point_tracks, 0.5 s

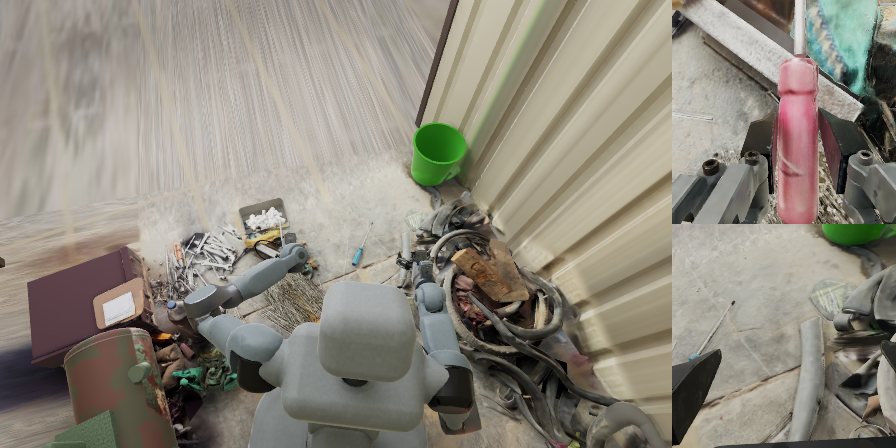R 305 110 1534, -3 -45 89, 100 -3 2, 101. L -224 150 1625, -26 12 96, 96 -4 27, 26. Camera 1625, 2 -48 -88
0: (418.1, 267.8, 1.427)
1: (396.6, 251.7, 1.533)
2: (426.5, 250.8, 1.535)
10: (287.5, 258.0, 1.510)
11: (288.9, 258.6, 1.631)
12: (278.3, 259.3, 1.619)

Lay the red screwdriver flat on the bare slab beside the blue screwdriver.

10: (305.6, 254.7, 1.522)
11: (304.4, 255.2, 1.641)
12: (299.8, 254.9, 1.637)
